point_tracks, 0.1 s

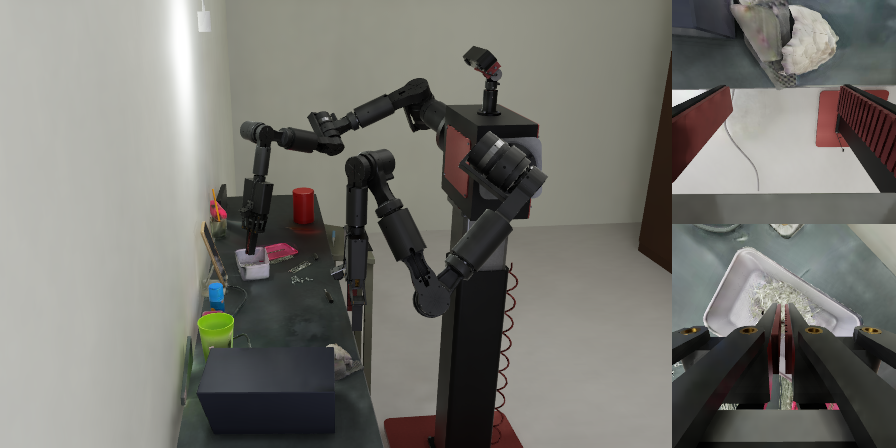R -265 79 2001, -15 97 19, -73 -24 65, 3. L 42 222 1483, -1 94 33, -9 -33 94, 86. Camera 839, 0 -94 -34
0: (255.2, 211.9, 1.978)
1: (252.8, 250.6, 1.994)
2: (248.1, 248.6, 2.008)
10: (355.2, 272.7, 1.443)
11: (351.5, 310.3, 1.532)
12: (356.9, 331.8, 1.433)

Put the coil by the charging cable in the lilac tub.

0: (255.8, 215.7, 1.983)
1: (253.2, 254.1, 2.000)
2: (249.0, 252.4, 2.012)
10: (355.2, 272.7, 1.443)
11: (351.6, 310.3, 1.533)
12: (357.0, 331.9, 1.433)
